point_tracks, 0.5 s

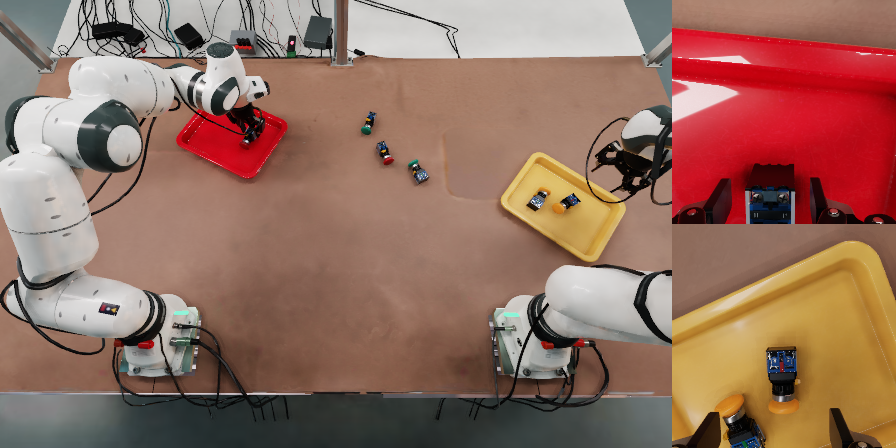R 766 -126 957, 1 34 94, 47 83 -31, 72. L -302 -328 1192, 1 34 94, 93 35 -13, 54. Camera 1034, -1 -34 -94
0: (639.4, 157.8, 0.844)
1: (592.8, 167.5, 0.971)
2: (616.0, 192.8, 0.942)
10: (242.0, 109.6, 1.080)
11: (260.5, 135.2, 1.187)
12: (241.8, 128.7, 1.197)

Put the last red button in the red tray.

0: (639.3, 157.8, 0.844)
1: (592.6, 167.4, 0.971)
2: (616.0, 192.9, 0.943)
10: (239.2, 103.1, 1.049)
11: (260.8, 130.9, 1.155)
12: (237.0, 122.7, 1.168)
